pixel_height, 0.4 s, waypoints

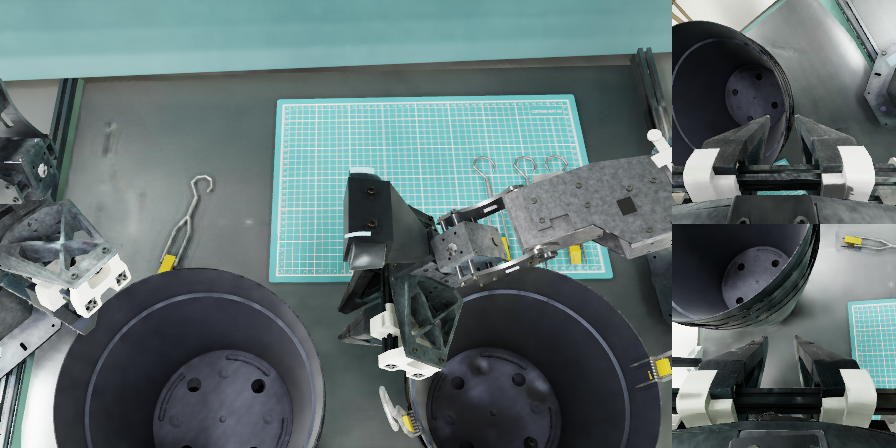R 3 573 188, -65 76 -11, 1 15 99, 27. L -241 511 175, 2 93 -36, -85 21 49, 27. Camera 767, -2 89 45, 100 2 0

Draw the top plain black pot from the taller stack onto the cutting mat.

R343311202499500503501 L071311255500500500501
